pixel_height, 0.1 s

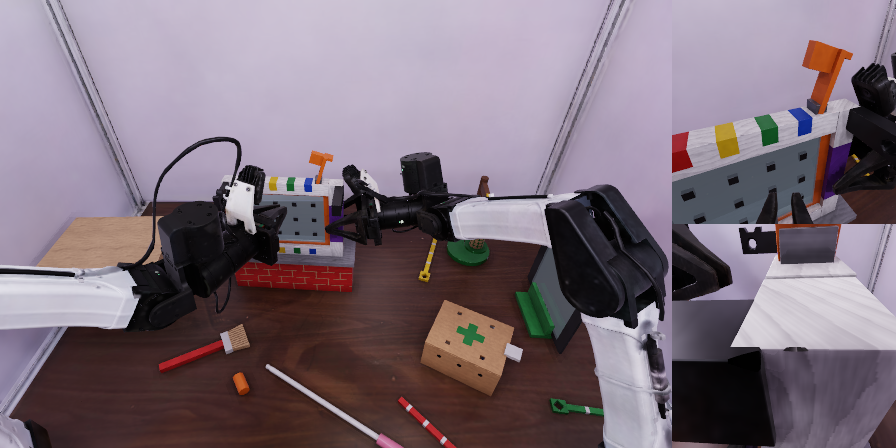R -12 465 569, -98 21 6, 6 0 100, 40. L -104 401 517, 48 7 87, 88 1 -48, 10. Camera 663, -1 64 77, 100 1 0

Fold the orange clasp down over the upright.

R337221197500502499500 L277195292497488501492
